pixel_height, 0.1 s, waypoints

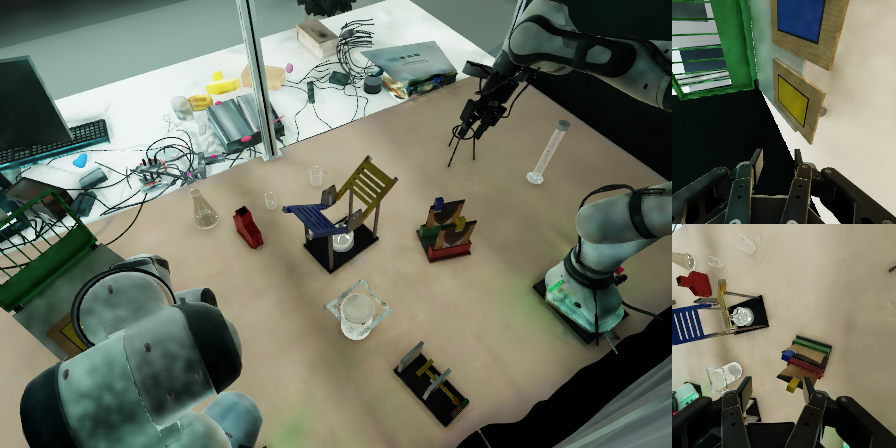R 364 777 888, -36 91 -21, 82 42 40, 61. L -579 966 384, -89 46 -5, 46 86 -24, 40. Camera 1154, 0 80 60, 100 0 0

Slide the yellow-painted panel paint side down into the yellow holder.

R470135376499499501501 L103337173512501507499
